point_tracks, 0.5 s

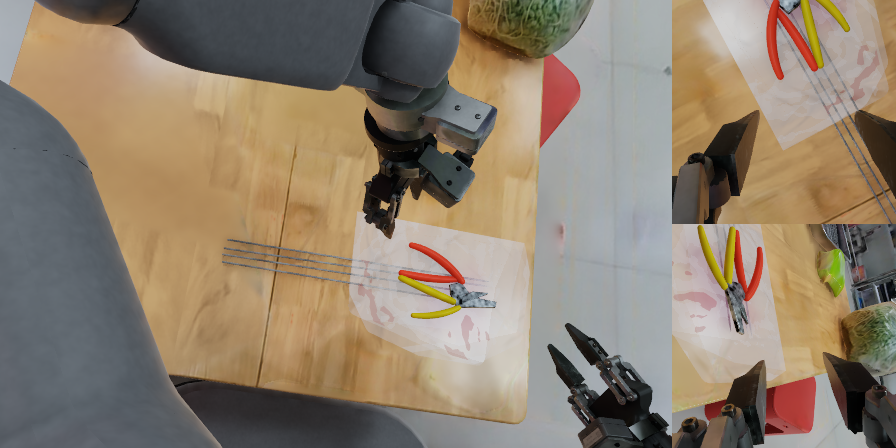R 290 150 820, -44 -69 57, 31 -72 -63, 42. L 81 -12 791, 10 48 87, -56 75 -35, 63. Camera 848, 25 -25 -94
0: (629.5, 423.0, 0.752)
1: (550.9, 355.7, 0.839)
2: (576.4, 326.7, 0.801)
10: (400.7, 158.0, 0.687)
11: (384.2, 239.6, 0.776)
12: (419.4, 189.1, 0.806)

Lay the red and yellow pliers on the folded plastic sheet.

0: (629.5, 423.2, 0.751)
1: (550.7, 356.0, 0.840)
2: (576.6, 326.6, 0.800)
10: (382.7, 144.0, 0.686)
11: (368.1, 227.1, 0.776)
12: (403.9, 176.4, 0.805)
